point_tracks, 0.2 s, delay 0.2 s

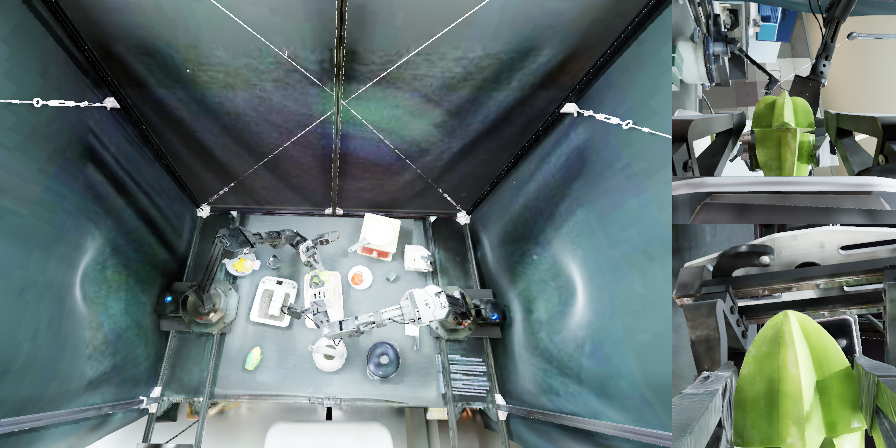R -76 194 1095, -28 -65 71, 0 -74 -68, 42. L -48 182 1102, 62 58 -52, -10 -60 -79, 63. Camera 1238, 2 -44 -90
0: (323.2, 305.5, 1.010)
1: (315.3, 282.9, 1.116)
2: (314.5, 272.3, 1.075)
10: (304.2, 253.3, 1.164)
11: (321.3, 268.6, 1.069)
12: (324.4, 279.4, 1.135)

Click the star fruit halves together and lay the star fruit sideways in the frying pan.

0: (323.0, 306.0, 1.015)
1: (315.1, 282.8, 1.119)
2: (314.2, 273.5, 1.081)
10: (300.4, 249.1, 1.180)
11: (316.8, 264.0, 1.084)
12: (320.0, 275.1, 1.151)
